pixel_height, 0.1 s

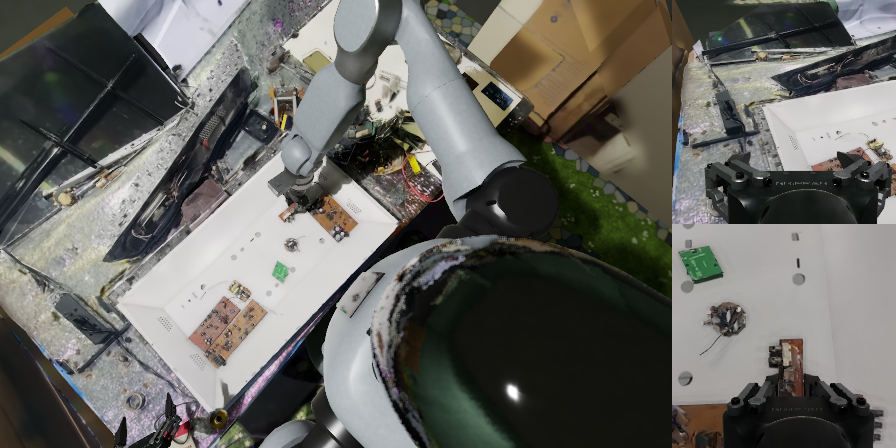R -132 1058 290, -19 97 -18, -66 1 75, 30. L -415 853 -209, -38 60 70, 88 -1 48, 102. Camera 1076, 0 97 22, 100 0 0

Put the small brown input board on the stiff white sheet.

R292209025500500500493
